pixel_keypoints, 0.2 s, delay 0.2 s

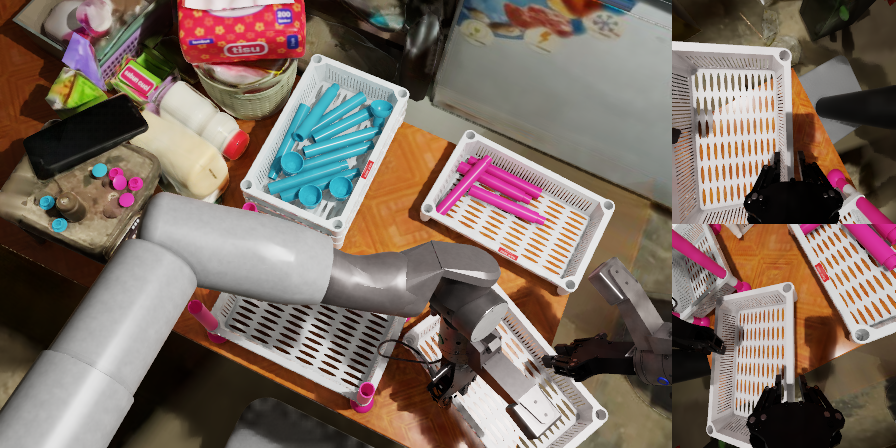R 330 197 955, -54 15 83, 74 -39 55, 26. L 171 249 934, 7 65 76, -78 51 -36, 26. Camera 1018, 0 -34 -94

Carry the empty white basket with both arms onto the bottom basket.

R787699510707706510723686508 L623698507605770508625745506
